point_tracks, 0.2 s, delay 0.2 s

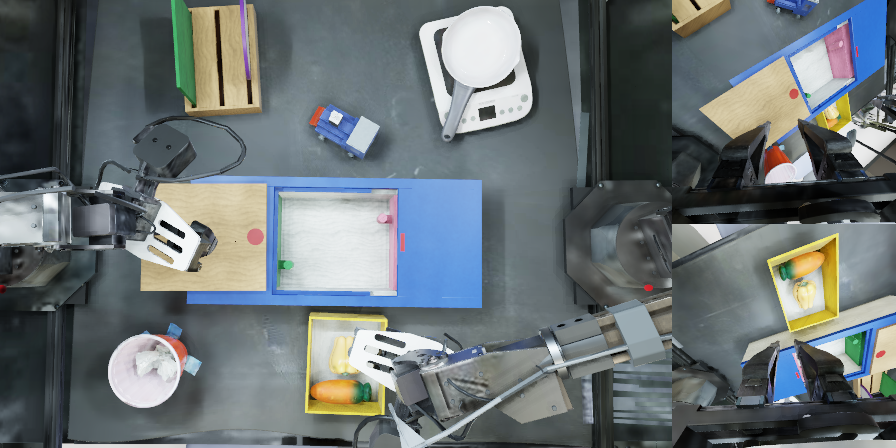R 86 160 697, -6 8 99, -95 -32 -3, 21. L -176 15 669, 36 6 93, 83 42 -36, 39. Camera 848, 1 -6 -100
0: (421.0, 361.1, 0.578)
1: (415.3, 349.9, 0.698)
2: (386.3, 340.5, 0.696)
10: (127.9, 230.9, 0.558)
11: (214.4, 245.7, 0.659)
12: (180.2, 225.8, 0.680)

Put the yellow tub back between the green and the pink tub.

0: (395.4, 393.4, 0.628)
1: (400.1, 371.6, 0.747)
2: (372.0, 370.4, 0.747)
10: (70.4, 232.3, 0.607)
11: (162.3, 235.7, 0.709)
12: (119.6, 235.8, 0.731)
